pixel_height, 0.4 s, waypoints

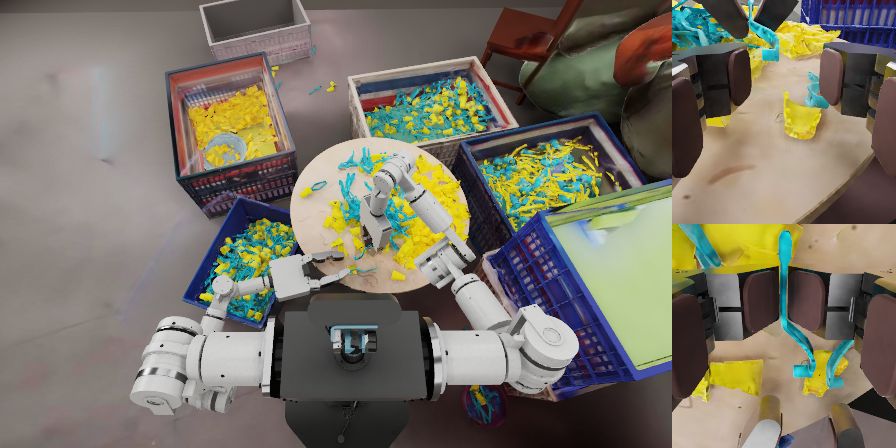R 118 1303 565, -2 100 -3, 37 -3 -93, 13. L 20 1303 498, 95 10 29, 29 0 -96, 58. Camera 1354, -1 89 46, 100 1 0

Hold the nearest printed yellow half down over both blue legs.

R369248051500500500499 L340268041500510505499
